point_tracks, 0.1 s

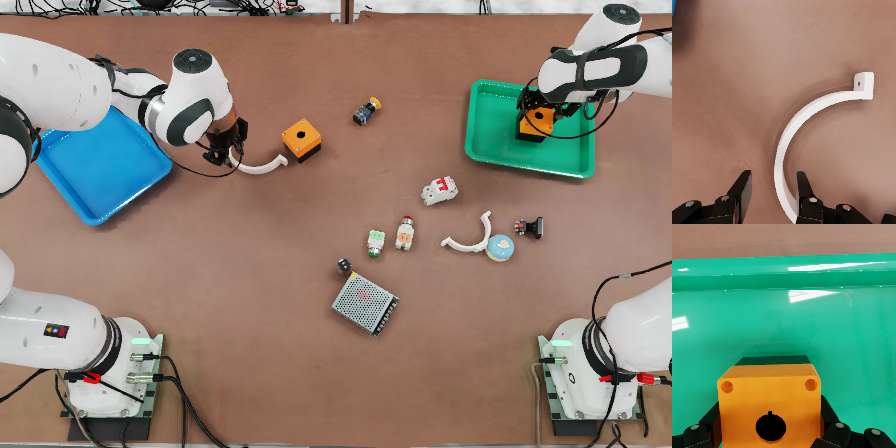R 525 -276 1144, 1 35 94, 98 18 -7, 73. L -262 -171 1113, 0 36 93, 60 -75 29, 40. Camera 1037, -1 -36 -93
0: (557.4, 89.9, 1.032)
1: (517.9, 116.1, 1.147)
2: (554.0, 122.0, 1.140)
10: (221.9, 131.0, 1.001)
11: (241.1, 149.0, 1.122)
12: (225.6, 165.5, 1.105)

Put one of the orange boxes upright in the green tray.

0: (556.9, 90.1, 1.032)
1: (525.3, 117.7, 1.146)
2: (545.7, 121.0, 1.142)
10: (221.9, 131.0, 1.001)
11: (241.2, 149.1, 1.122)
12: (225.7, 165.5, 1.105)
